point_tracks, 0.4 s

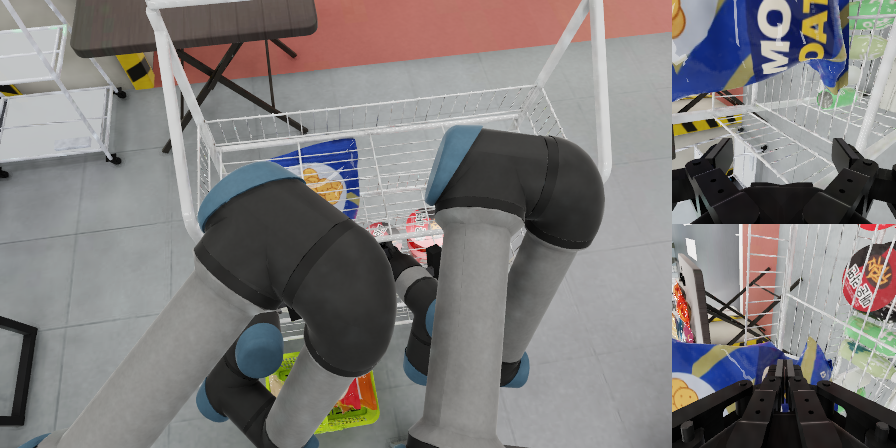R 92 45 981, -37 -45 81, 18 82 54, 1. L -176 109 951, -19 -35 92, 22 90 38, 85. Camera 1651, 1 -42 -91
0: (402.5, 272.0, 0.883)
1: (375.9, 239.9, 0.975)
2: (377.1, 247.3, 0.987)
10: (257.9, 301.1, 0.841)
11: (263.1, 293.2, 0.971)
12: (249.5, 252.8, 0.931)

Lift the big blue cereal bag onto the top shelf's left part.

0: (400.3, 264.0, 0.900)
1: (373.2, 231.6, 0.988)
2: (374.3, 238.4, 0.999)
10: (258.6, 295.4, 0.856)
11: (262.3, 285.6, 0.986)
12: (248.2, 246.7, 0.941)
